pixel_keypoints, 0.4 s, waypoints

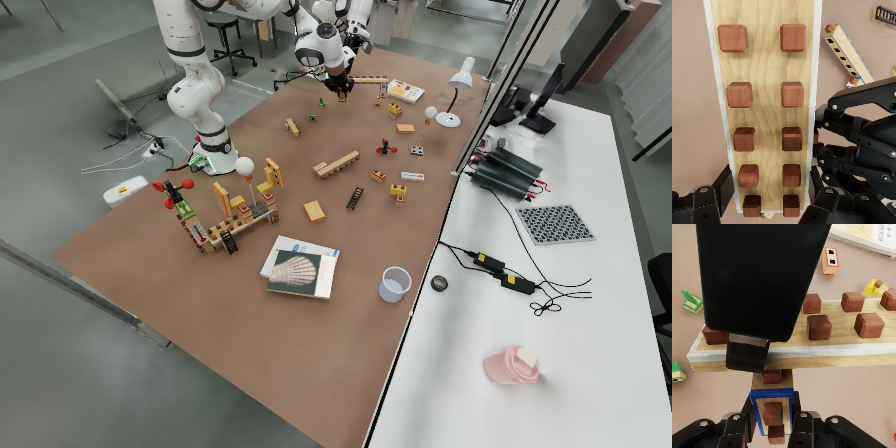R 31 -622 1276, 20 16 97, 97 12 -22, 32. L 28 -691 1280, -29 87 41, -24 35 -91, 64. Camera 860, 6 -60 -80

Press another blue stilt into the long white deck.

R502280500504306498509307503 L513243500505285514507286486
